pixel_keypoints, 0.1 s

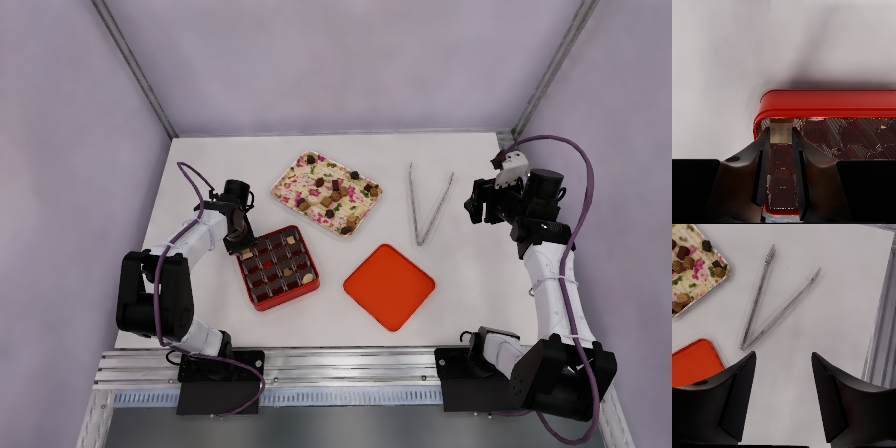R 340 -55 887, -22 -46 86, 96 -24 12, 61. L -245 66 1009, -12 21 97, 92 -34 19, 24. Camera 966, -2 -50 -87

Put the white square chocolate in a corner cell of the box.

R675500500629470501658459499 L404526502416534500403541502
